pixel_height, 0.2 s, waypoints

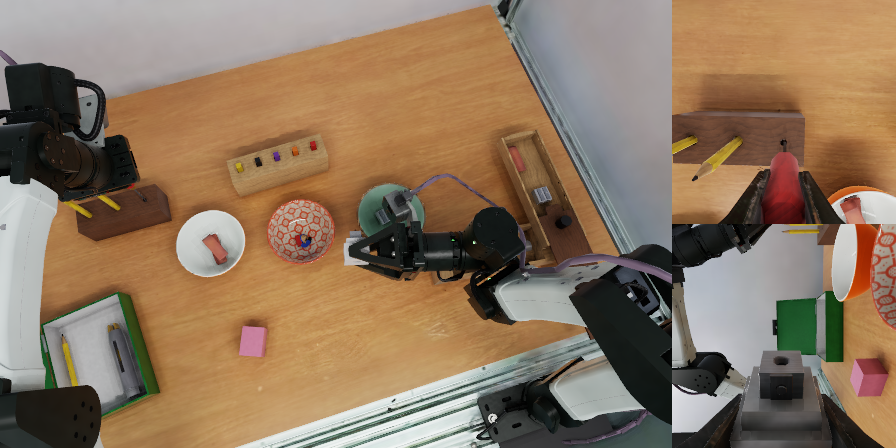R 31 611 151, -100 1 -3, 1 100 -2, 36. L -329 593 273, -13 93 35, 95 1 30, 16. Camera 759, 0 95 31, 100 0 0

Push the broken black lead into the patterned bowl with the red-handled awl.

R356254149500500500489 L116172165501500499484
